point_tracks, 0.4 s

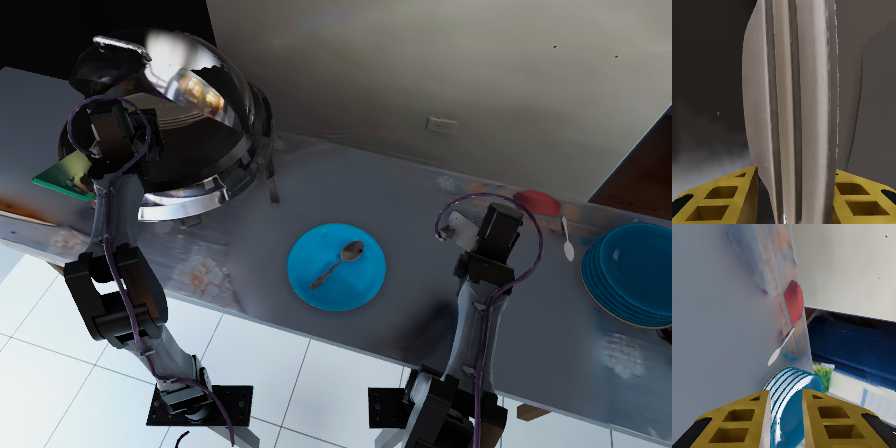R 335 28 852, 46 -22 86, 35 -85 -40, 14. L -402 -219 893, -8 -56 82, 0 -83 -56, 27. Camera 941, 2 -56 -83
0: (488.3, 253.4, 0.748)
1: (492.0, 244.2, 0.858)
2: (500.1, 230.8, 0.845)
10: (135.0, 146.5, 0.794)
11: (150.3, 113.9, 0.880)
12: (155.8, 134.6, 0.906)

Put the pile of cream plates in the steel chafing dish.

0: (488.2, 253.5, 0.748)
1: (492.0, 244.1, 0.858)
2: (499.9, 231.0, 0.845)
10: (136.9, 141.6, 0.804)
11: (152.6, 109.1, 0.890)
12: (158.5, 136.0, 0.922)
